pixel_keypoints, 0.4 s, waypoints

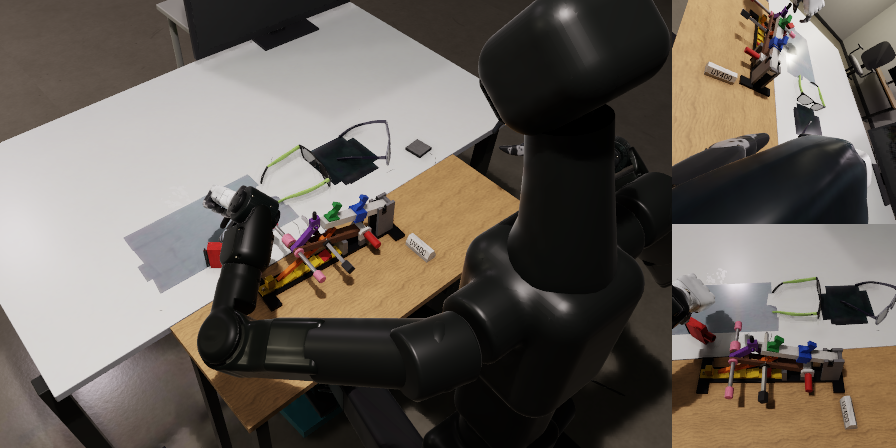R 335 -175 1323, -88 36 31, -40 -91 -8, 27, tips -31 84 170, -32 135 177, -33 99 117, -52 101 114, -69 103 109. L -228 18 1273, -50 61 61, -1 -71 71, 31, tips -7 86 173, -7 137 185, 6 98 122, 25 101 123, 44 103 122. Camera 1054, 0 -68 -74

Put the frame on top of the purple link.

R717339500666392500655357500t500500500i500500500m500500500 L403447491395495502391527497t500500500i500500500
